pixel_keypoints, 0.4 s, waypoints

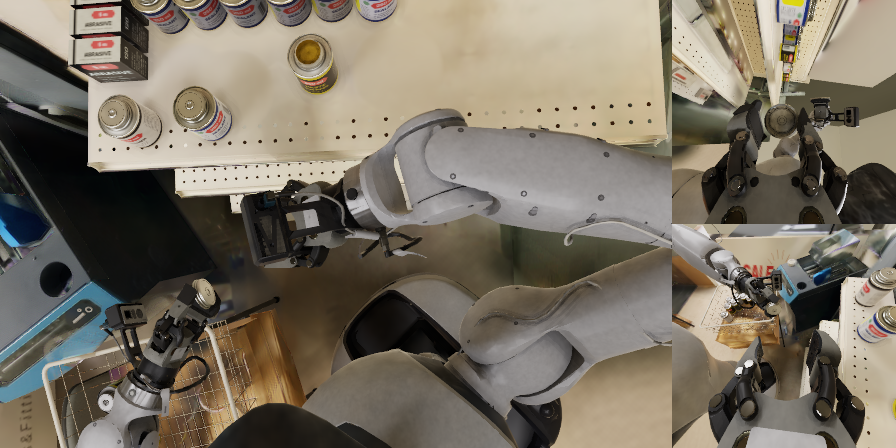R -91 19 575, -80 31 51, -26 -95 16, 63. L -215 107 700, 45 -89 6, -20 -17 -97, 44. Camera 715, -13 -5 -99

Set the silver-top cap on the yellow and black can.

R503474493435565495420478493 L344673459374569453383568393
